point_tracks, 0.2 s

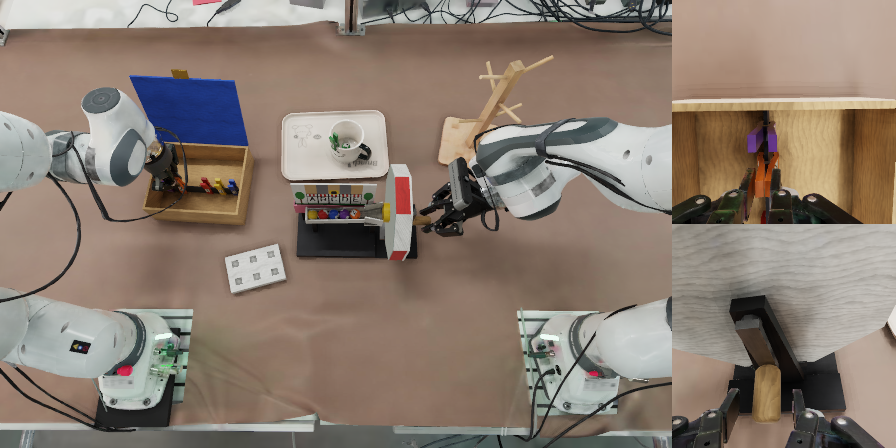R 227 -9 1004, -65 36 67, 2 -87 49, 45. L -427 -119 1068, 1 33 95, 7 -94 32, 14. Camera 1046, -1 -32 -95
0: (468.2, 201.6, 0.923)
1: (427.6, 231.9, 0.988)
2: (425.2, 209.3, 1.019)
10: (156.8, 157.9, 0.955)
11: (177.5, 173.8, 1.074)
12: (174.9, 185.4, 1.063)

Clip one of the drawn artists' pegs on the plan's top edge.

0: (484.1, 195.1, 0.892)
1: (441.1, 227.1, 0.956)
2: (438.2, 204.1, 0.988)
10: (148.0, 148.8, 0.912)
11: (170.0, 168.9, 1.029)
12: (168.4, 175.9, 1.022)
